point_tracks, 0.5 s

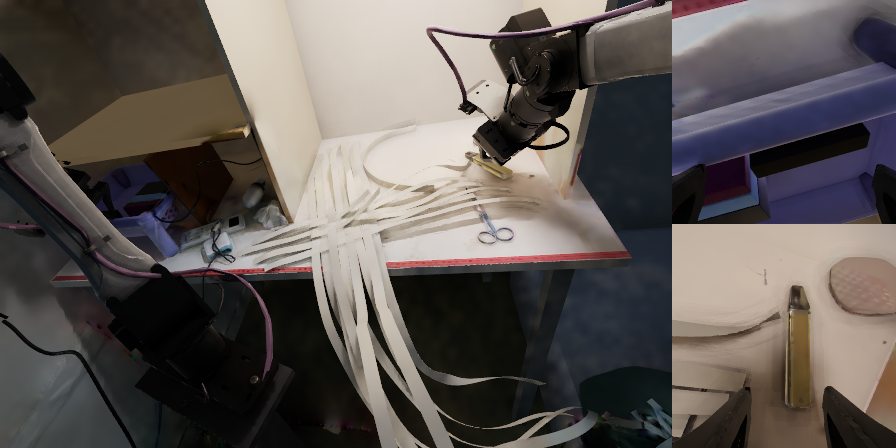R 282 -133 611, 9 19 98, 80 -60 4, 40. L -479 -29 675, 13 50 85, -94 -20 26, 90. Camera 422, -23 -74 -63
0: (525.8, 114.7, 0.494)
1: (482.4, 158.8, 0.610)
2: (508.8, 138.8, 0.612)
10: (37.3, 170.1, 0.572)
11: (69.9, 204.0, 0.689)
12: (112.5, 214.5, 0.661)

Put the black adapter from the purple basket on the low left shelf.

0: (525.9, 114.8, 0.494)
1: (482.5, 158.8, 0.610)
2: (508.9, 138.8, 0.612)
10: (41.7, 163.8, 0.578)
11: (70.7, 199.3, 0.693)
12: (116.6, 206.4, 0.670)
